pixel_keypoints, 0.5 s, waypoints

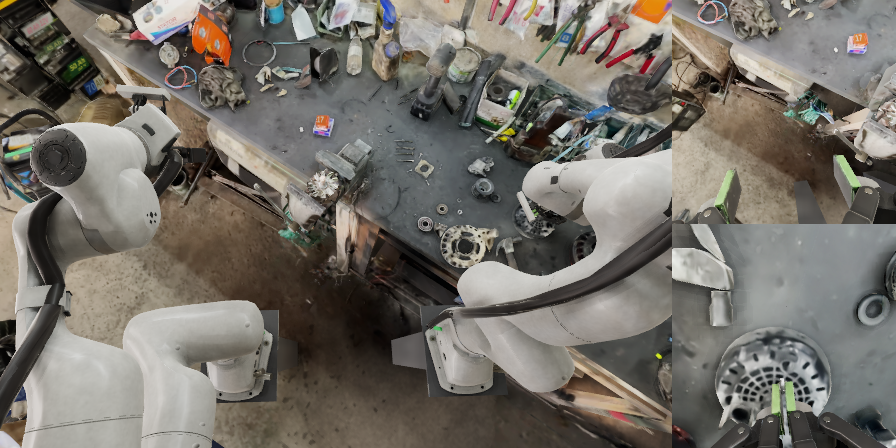R 595 -33 1113, 0 33 94, -38 -87 31, 6. L -329 -142 779, 0 -18 98, 100 -1 0, 87. Camera 1088, -1 -33 -94

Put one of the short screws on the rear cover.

R719461510701493507693475511 L315399500370398500317399500
